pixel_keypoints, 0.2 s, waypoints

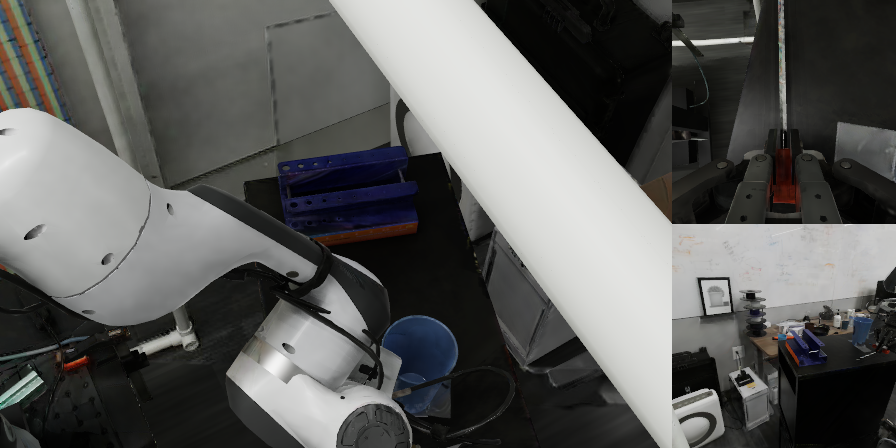R -24 228 1061, -17 11 98, 93 -30 20, 11. Camera 1035, 0 -57 -82

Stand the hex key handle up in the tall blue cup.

R487739432463732441478724439
